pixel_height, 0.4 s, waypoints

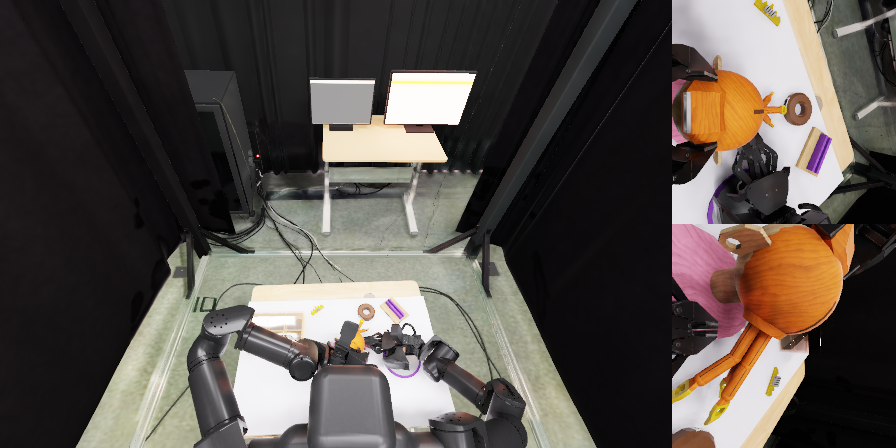R 136 1169 450, -93 31 21, 22 0 98, 0. L 69 1057 387, 26 76 59, 91 0 -41, 56. Camera 1211, 2 73 68, 100 -2 0

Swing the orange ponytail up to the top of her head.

R355338045500499500500 L349347155500500500486
